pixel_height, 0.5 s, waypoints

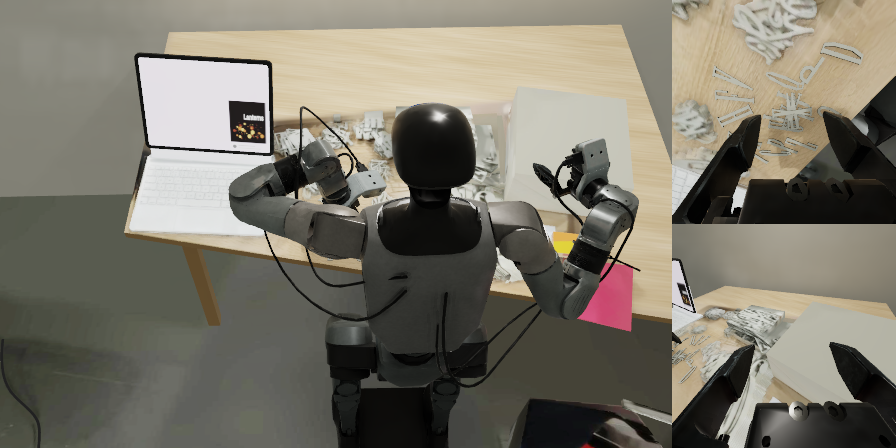R 415 1055 846, -40 28 87, 91 5 40, 82. L 28 1194 801, 23 97 10, 43 -1 -90, 64. Camera 1236, 0 83 55, 100 0 0

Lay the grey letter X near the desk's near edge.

R556160182 L350228018500497500499
